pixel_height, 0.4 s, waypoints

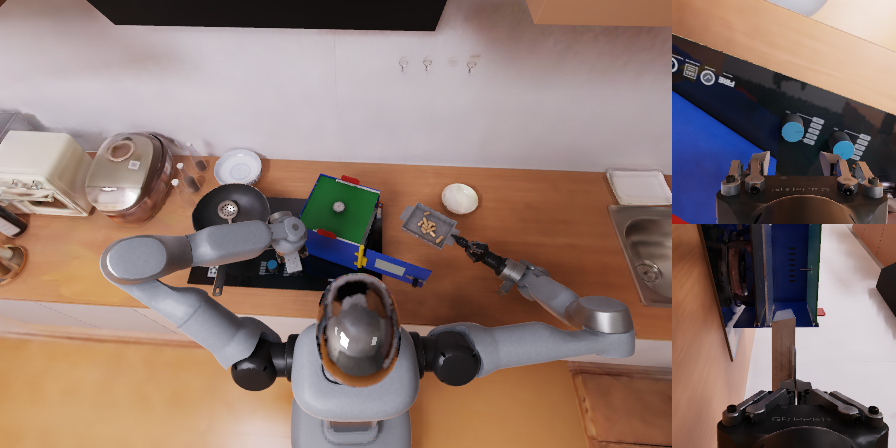R 386 1116 576, -78 1 62, 0 -100 1, 3. L -165 1091 486, -6 98 20, -96 0 -27, 53. Camera 1257, -2 87 49, 100 2 0

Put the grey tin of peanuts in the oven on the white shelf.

R433239152501478500497 L294259166500500500501
